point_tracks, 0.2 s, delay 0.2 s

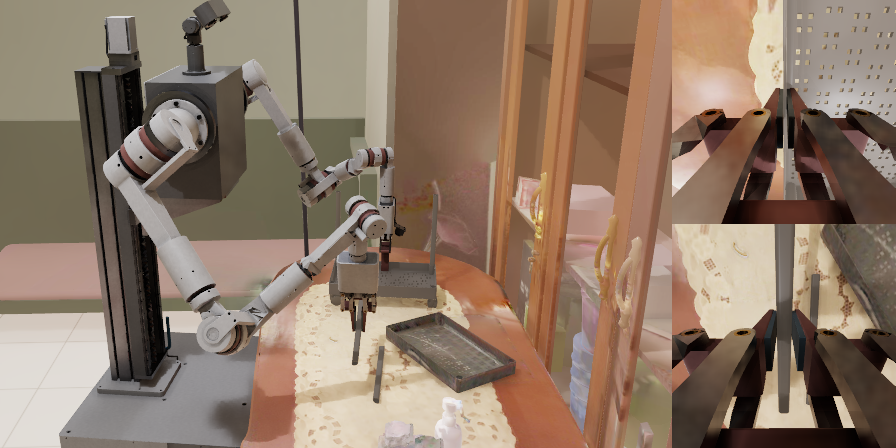R 51 222 1671, 3 81 59, 99 4 -10, 13. L 138 115 2115, 0 94 34, -10 34 -94, 3. Camera 889, 0 -94 -34
0: (358.3, 283.0, 1.600)
1: (351.6, 323.7, 1.673)
2: (366.3, 324.4, 1.669)
10: (386.0, 224.9, 2.074)
11: (384.8, 266.6, 2.104)
12: (385.1, 263.4, 2.125)

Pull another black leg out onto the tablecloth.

0: (363.1, 311.9, 1.622)
1: (358.1, 360.3, 1.664)
2: (367.1, 360.8, 1.662)
10: (385.8, 225.8, 2.076)
11: (384.2, 267.1, 2.108)
12: (384.5, 264.3, 2.126)
